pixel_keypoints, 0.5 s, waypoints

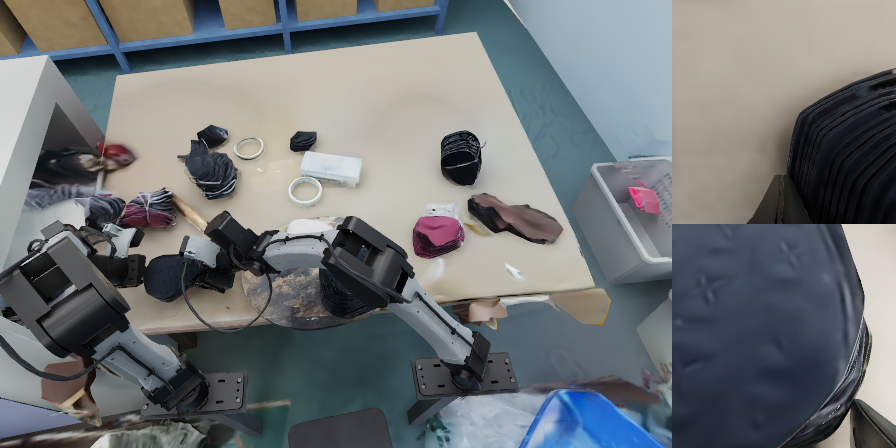R -315 114 915, -78 31 55, 5 -84 54, 62. L -441 119 909, 27 21 94, 96 -12 -25, 0. Camera 861, -2 -54 -84

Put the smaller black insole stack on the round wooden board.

R395546459354587458363543455 L277561496325568492318569494
